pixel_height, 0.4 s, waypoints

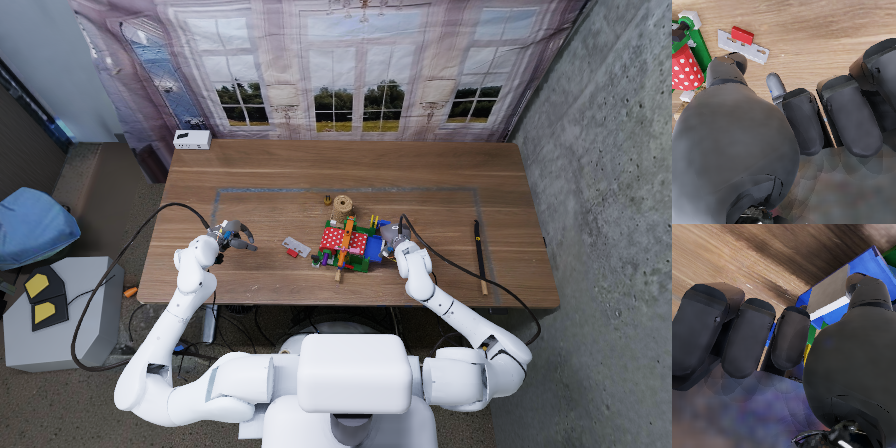R 178 1238 589, 6 100 -2, -22 0 -98, 41, tips -69 -135 234, -66 -187 235, -26 -135 139, -12 -143 129, 5 -151 122. L -254 1154 557, 40 90 -17, -44 36 82, 25, tips -68 151 218, -67 184 218, -32 147 125, -13 153 117, 9 153 118. Camera 1335, 1 88 48, 100 -1 0

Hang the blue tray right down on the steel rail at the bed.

R385248094500500500459i500500500r500500500 L254245181500500500502t500501500i500499500m500500500
